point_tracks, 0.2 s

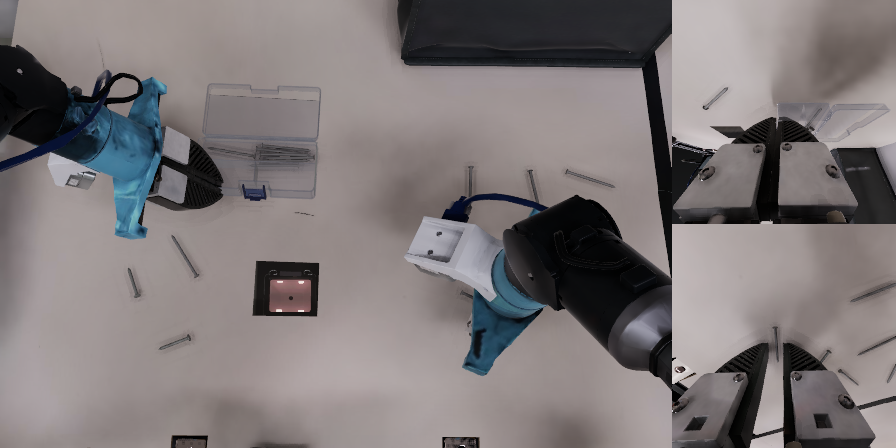R 164 85 677, 2 28 96, 45 -86 24, 18. L -140 -41 704, 54 26 80, 5 -96 28, 2. Camera 692, -1 -27 -96
0: (519.5, 282.2, 0.562)
1: (483.5, 320.2, 0.672)
2: (497.7, 288.2, 0.681)
10: (121.3, 147.6, 0.608)
11: (209.9, 177.5, 0.707)
12: (207.9, 196.2, 0.701)

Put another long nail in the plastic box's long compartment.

0: (515.9, 282.9, 0.567)
1: (481.8, 319.1, 0.678)
2: (494.0, 291.6, 0.686)
10: (121.2, 147.8, 0.608)
11: (209.8, 178.5, 0.707)
12: (207.9, 195.5, 0.701)
